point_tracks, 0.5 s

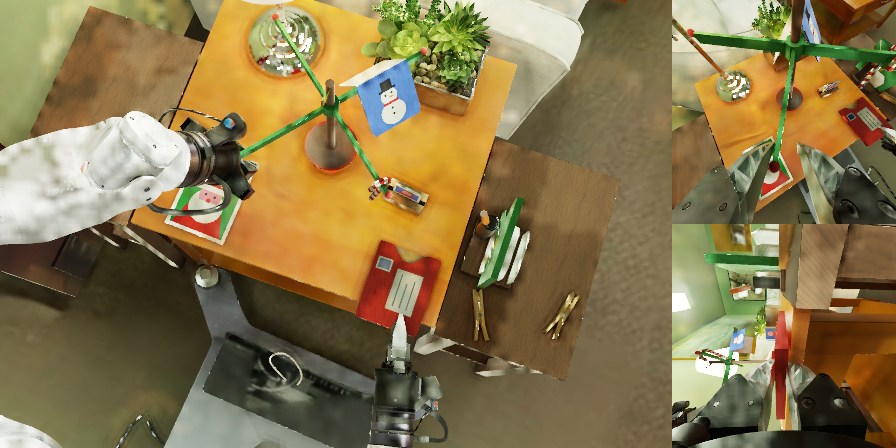R 108 176 1318, 9 -96 25, 0 26 97, 12. L -143 -103 1140, 36 -10 93, 64 75 -17, 29. Camera 1336, 0 -22 -98
0: (391.1, 387.9, 1.287)
1: (396.2, 319.6, 1.303)
2: (394.8, 321.8, 1.333)
10: (204.7, 160.3, 1.029)
11: (255.1, 170.2, 1.135)
12: (235.6, 147.4, 1.144)

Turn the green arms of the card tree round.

0: (391.0, 387.7, 1.287)
1: (395.8, 319.8, 1.308)
2: (394.9, 321.2, 1.328)
10: (230.7, 187.3, 1.020)
11: (276.9, 191.0, 1.128)
12: (255.0, 170.5, 1.136)
